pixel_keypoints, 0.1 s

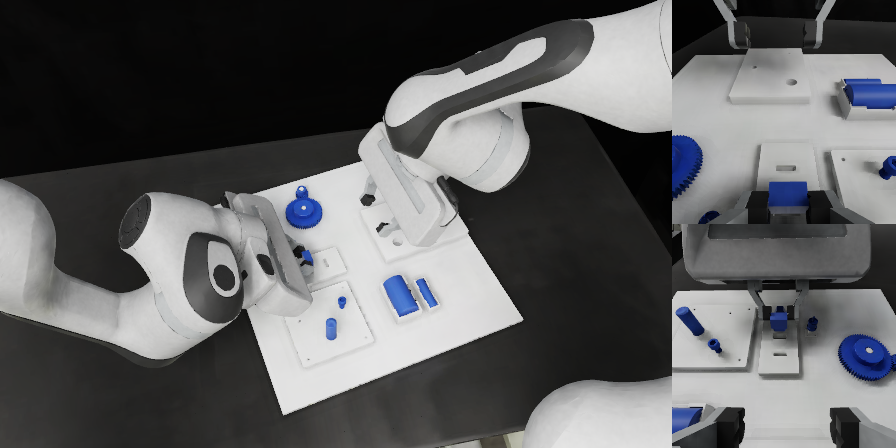R 61 -16 875, -53 65 54, -37 -76 54, 49. L -53 53 877, 65 20 73, 38 75 -54, 19. Camera 796, 0 -58 -81

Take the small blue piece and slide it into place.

R588401500550512499530458501 L408537510469564515464549503
